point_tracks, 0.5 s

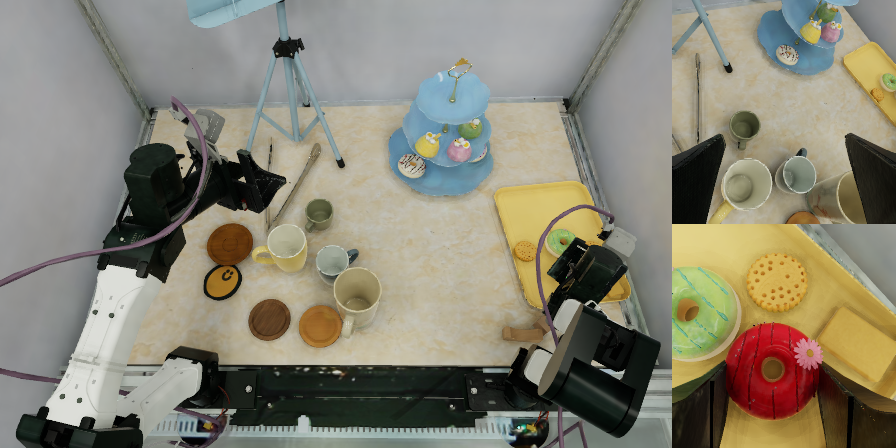R 525 99 983, 58 -33 74, 76 55 -35, 58. L -125 -83 771, 63 -53 56, 75 26 -60, 89. Camera 950, -4 -49 -87
0: (569.8, 295.6, 0.894)
1: (563.8, 259.9, 0.997)
2: (598.5, 281.1, 0.970)
10: (204.9, 211.7, 0.704)
11: (283.9, 181.5, 0.738)
12: (241.2, 168.5, 0.804)

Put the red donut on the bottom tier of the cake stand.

0: (577.3, 289.3, 0.862)
1: (570.6, 254.3, 0.965)
2: (604.5, 274.6, 0.940)
10: (204.9, 211.6, 0.704)
11: (283.9, 181.4, 0.738)
12: (241.2, 168.4, 0.804)
